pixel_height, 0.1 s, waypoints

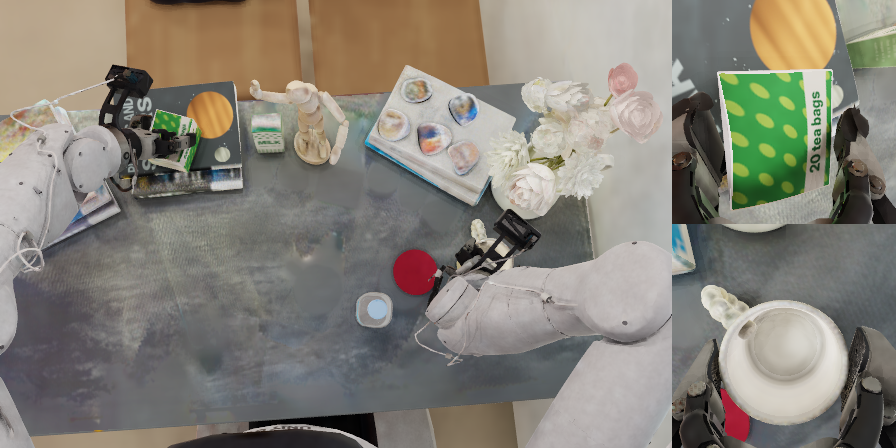R 286 1116 106, 37 82 44, 76 0 -64, 89. L -285 1073 321, 39 83 41, 92 -30 -26, 80. Camera 1183, 1 99 15, 100 -1 0

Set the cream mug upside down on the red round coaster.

R478266099499499500459 L165136122500501500524
